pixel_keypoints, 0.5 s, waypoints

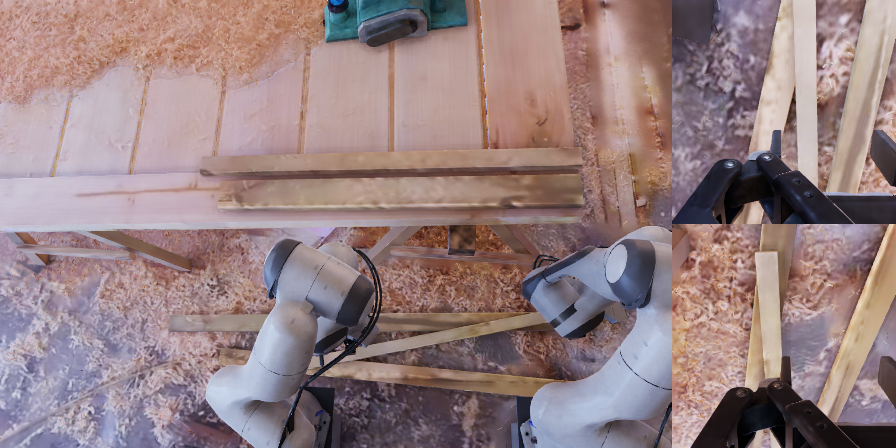R 635 270 1584, 6 40 92, 14 91 -40, 65. L 38 336 1677, 5 44 90, -11 -89 44, 66. Camera 1986, -15 -33 -93

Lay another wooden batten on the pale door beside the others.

R700628642686623631692658637 L521680610518672601522707609
